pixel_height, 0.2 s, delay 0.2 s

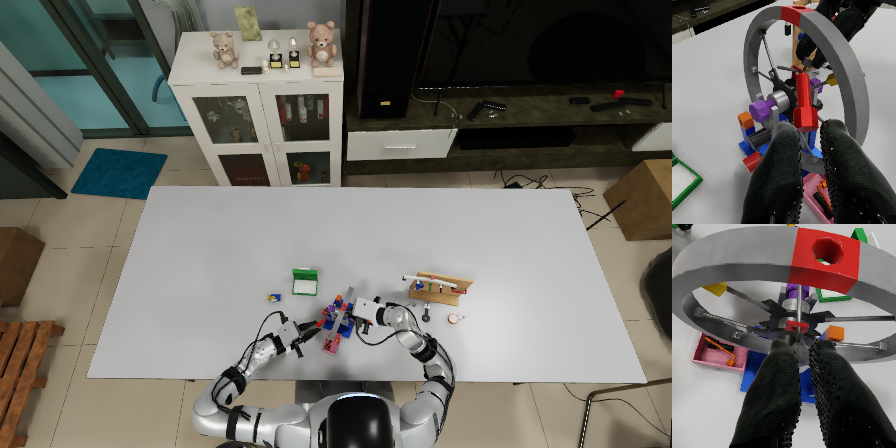R 50 1004 267, -74 62 25, 24 -11 97, 9. L -56 996 225, 86 20 48, 49 -1 -87, 12. Camera 1169, 0 87 49, 100 0 0

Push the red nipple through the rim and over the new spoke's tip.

R352315159491516483491 L316325182503501498488
